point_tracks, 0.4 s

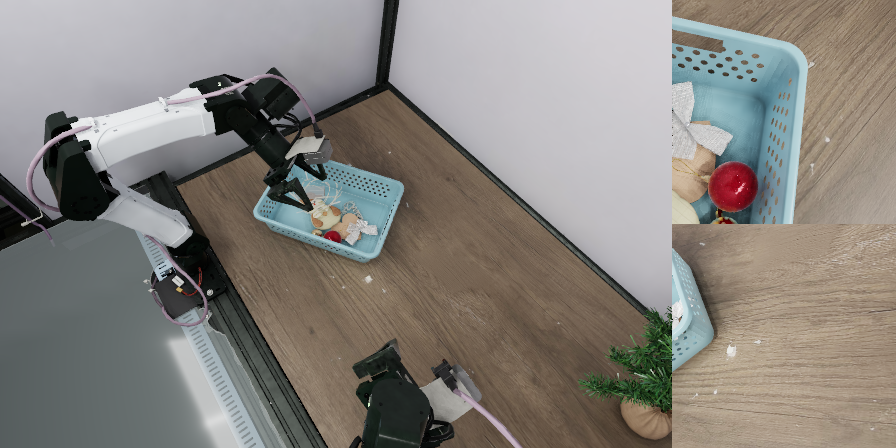R 106 211 566, 34 -28 90, 58 81 4, 94. L -42 -66 775, 64 65 41, -25 68 -69, 94. Camera 832, 0 -54 -84
0: (392.4, 436.7, 0.458)
1: (387.1, 340.2, 0.564)
2: (433.3, 404.1, 0.568)
10: (270.9, 145.0, 0.726)
11: (305.4, 209.2, 0.736)
12: (322.2, 172.9, 0.815)

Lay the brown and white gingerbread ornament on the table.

10: (290.0, 134.2, 0.746)
11: (302.2, 202.9, 0.779)
12: (333.5, 168.4, 0.838)
